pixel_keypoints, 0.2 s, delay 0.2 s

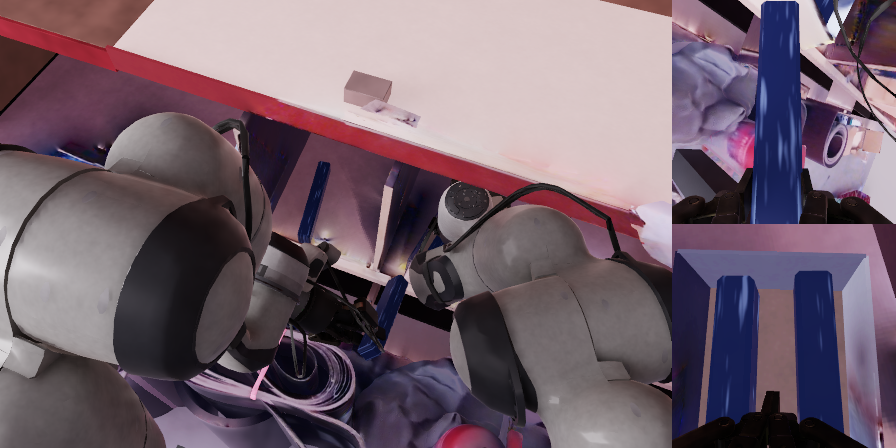R 266 42 1167, 18 23 96, 85 45 -27, 0. L 62 199 927, 74 46 50, 68 -46 -57, 39. Camera 1047, 0 -51 -86

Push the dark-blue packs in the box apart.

R621512498614524499626533498 L484630500539666512531672488
